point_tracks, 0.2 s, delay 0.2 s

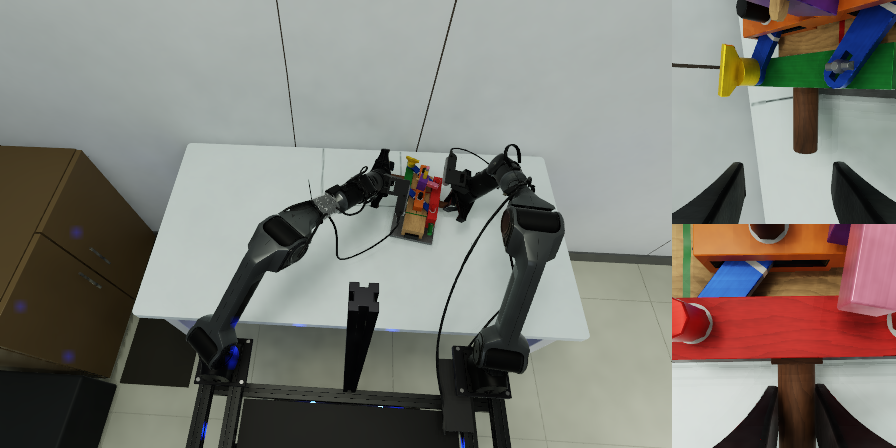R 329 -56 1144, -36 35 87, 25 -86 45, 19. L 149 -141 1132, 38 -25 89, -16 93 32, 49. Camera 1016, -1 -49 -87
0: (475.4, 187.3, 1.040)
1: (447.4, 210.6, 1.135)
2: (448.9, 199.3, 1.153)
10: (375.3, 181.6, 1.025)
11: (384.9, 186.9, 1.143)
12: (389.7, 163.7, 1.121)

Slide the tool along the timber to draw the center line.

0: (475.4, 187.3, 1.040)
1: (447.8, 207.8, 1.139)
2: (448.6, 202.1, 1.148)
10: (375.5, 181.0, 1.023)
11: (385.3, 186.3, 1.142)
12: (390.0, 162.9, 1.119)
